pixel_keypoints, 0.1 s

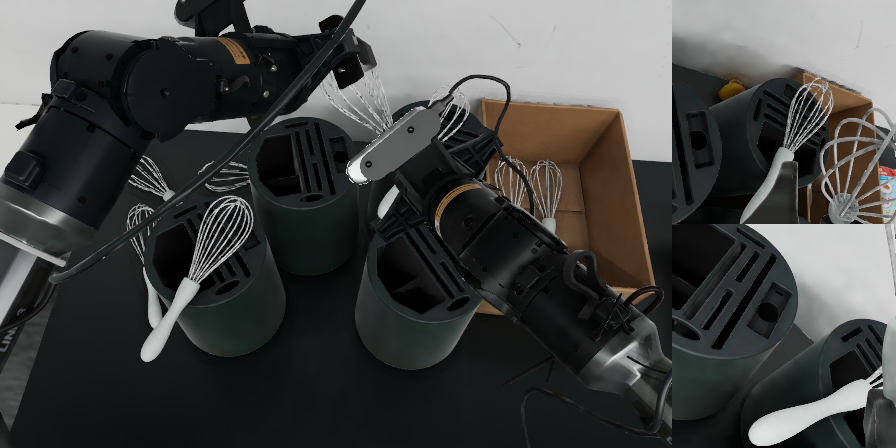R 83 -67 581, -19 -42 89, 76 -63 -13, 9. L -7 -140 501, 54 -24 81, 77 -24 -59, 77. Camera 800, 0 -47 -88

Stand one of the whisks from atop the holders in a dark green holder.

R621466491569411491586390491 L429281547549247541475305533
